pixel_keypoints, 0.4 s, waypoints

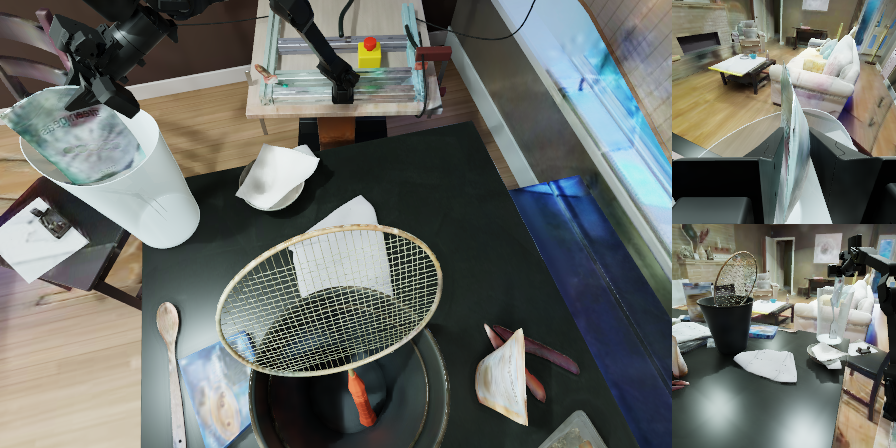R -437 -202 598, -76 64 11, -58 -74 33, 19. Camera 834, -2 -44 -90

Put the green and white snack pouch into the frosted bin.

R291302585260380626252360616
